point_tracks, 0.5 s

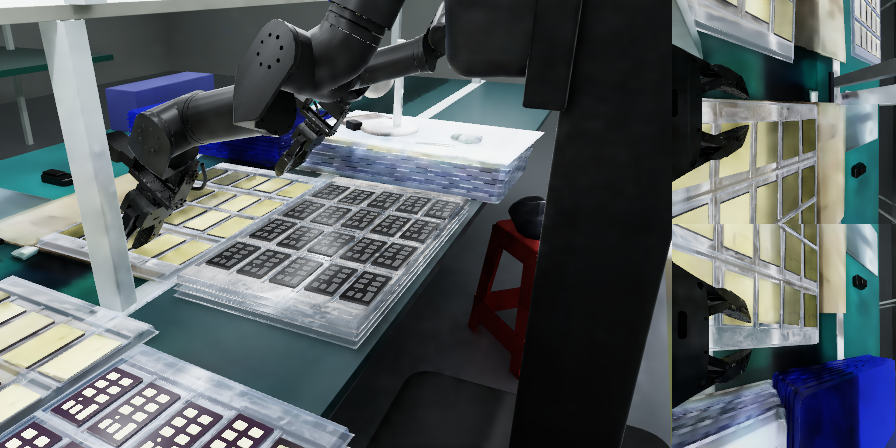R -139 -137 1587, -52 65 56, 46 -34 82, 54. L -401 56 1122, -51 65 56, 46 -34 82, 53. Camera 516, 0 -92 -39
0: (305.9, 140.6, 1.520)
1: (276.6, 177.0, 1.557)
2: (291.3, 169.5, 1.618)
10: (145.9, 211.9, 1.055)
11: (139.0, 246.5, 1.152)
12: (109.9, 261.4, 1.092)

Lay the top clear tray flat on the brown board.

0: (311.5, 126.6, 1.499)
1: (281.7, 163.9, 1.536)
2: (296.6, 156.6, 1.597)
10: (150.2, 193.0, 1.033)
11: (142.8, 230.1, 1.130)
12: (112.8, 244.3, 1.069)
